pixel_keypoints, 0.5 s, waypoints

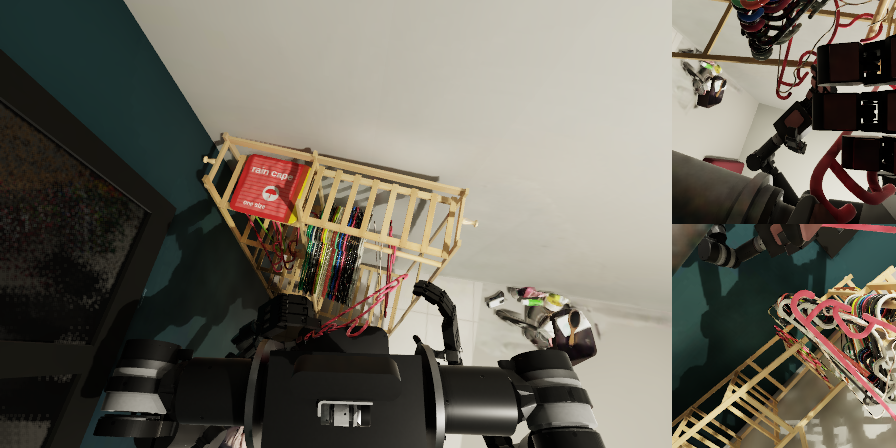R 279 360 1166, -74 -31 -59, -14 -79 59, 112, tips -35 86 166, 52 204 222, 48 232 198, 47 251 166. L -87 355 1077, 64 52 -57, -68 73 -9, 28, tips -23 -99 156, -24 -147 162, -40 -142 118, -39 -160 91. Camera 1368, -1 -38 -93

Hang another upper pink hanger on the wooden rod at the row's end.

R603653500596684496576638486t500500500i500500500m500500500r500500500 L463616498471662484481652486t499500500i500500500m500501499r500501499
